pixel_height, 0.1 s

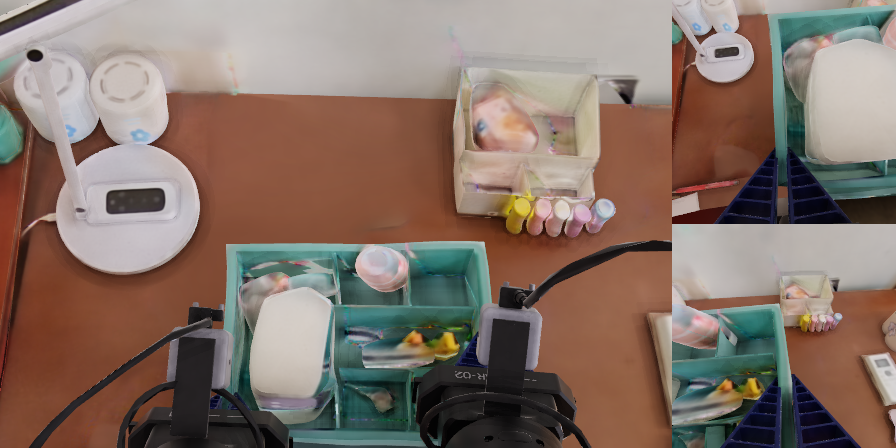R 131 760 239, 6 58 81, 100 -1 -7, 12. L -93 776 192, 2 75 66, 100 1 -4, 10. Camera 1008, 0 91 42, 100 0 0

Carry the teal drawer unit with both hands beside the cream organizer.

R490315275504500501488 L226376257504500499490
